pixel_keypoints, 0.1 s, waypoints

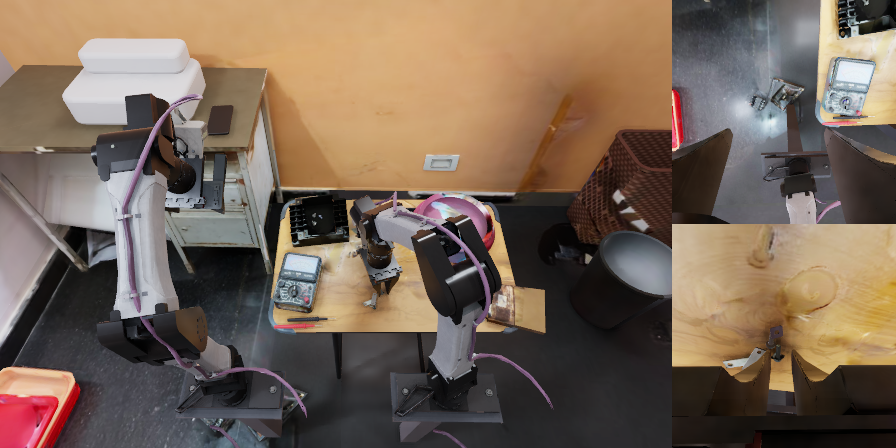R 115 162 967, 4 59 81, 96 -25 14, 19. L -266 -35 754, 5 10 99, 100 3 -5, 87. Camera 905, -3 -57 -82

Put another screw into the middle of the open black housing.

R549560499541597501549593499 L335457500391474500338472500
